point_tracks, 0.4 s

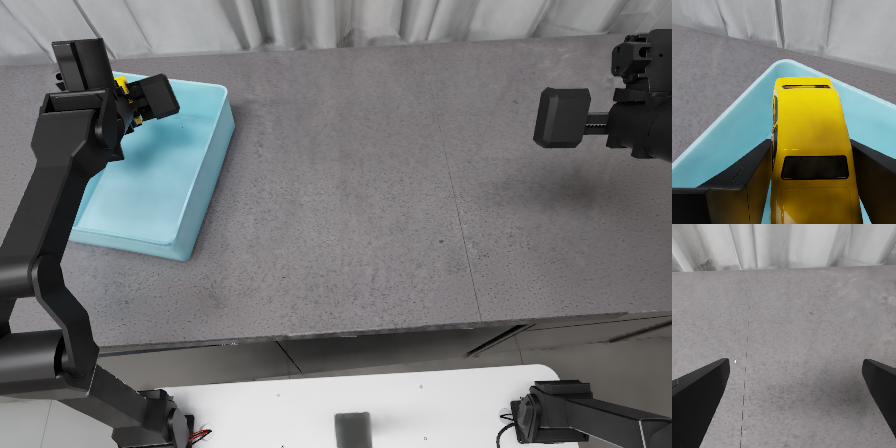R 311 -142 518, -2 -40 91, 100 -2 1, 86. L -362 -199 708, -31 -39 87, 92 -36 17, 40. Camera 686, -1 -43 -90
0: (660.2, 126.9, 0.408)
1: (546.9, 108.4, 0.517)
2: (632.8, 107.3, 0.519)
10: (109.1, 117.4, 0.604)
11: (137.6, 99.4, 0.713)
12: (101.8, 110.7, 0.703)

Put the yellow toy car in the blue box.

0: (660.1, 126.9, 0.408)
1: (546.8, 108.4, 0.517)
2: (632.8, 107.3, 0.519)
10: (134.7, 151.6, 0.677)
11: (146.1, 134.4, 0.783)
12: (135.3, 138.0, 0.780)
